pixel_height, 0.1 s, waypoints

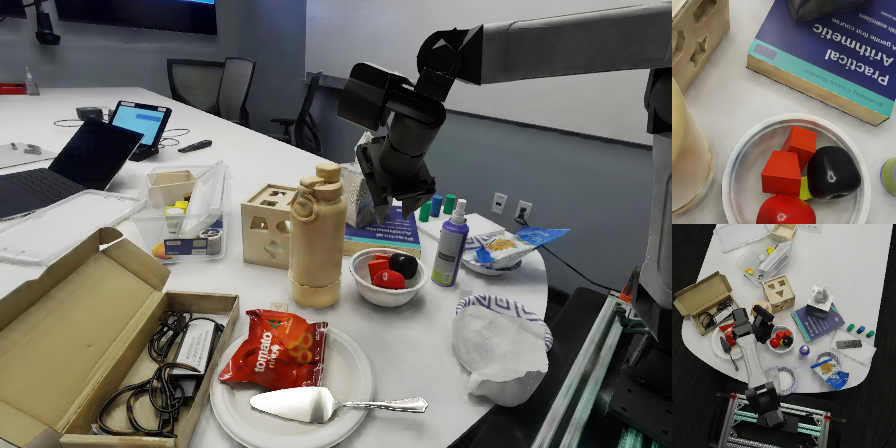R 106 231 517, -5 77 63, 95 -15 26, 41. Camera 429, 3 44 90, 100 -7 0

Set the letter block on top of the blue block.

R384224195504507505499
